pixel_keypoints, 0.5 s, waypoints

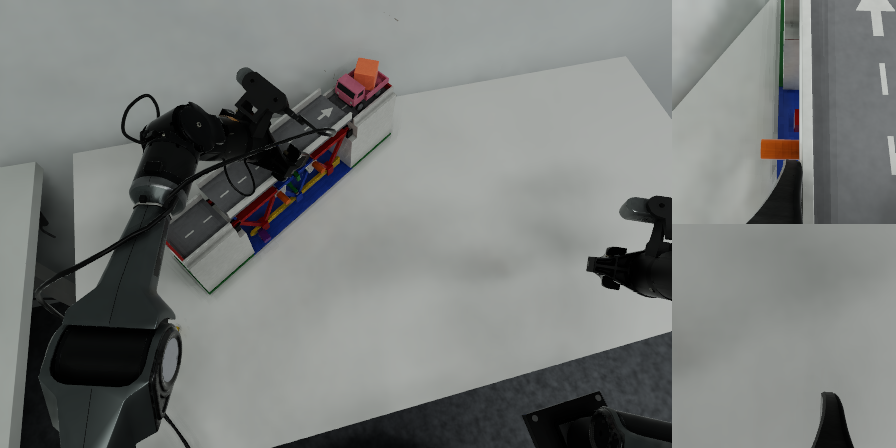R 405 64 649, 7 3 100, 99 15 -8, 44. L -82 -127 716, 47 -11 88, 72 63 -30, 76. Camera 740, 0 -43 -90

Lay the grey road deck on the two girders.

R836577500756561500805572500 L398383511465410514429363506
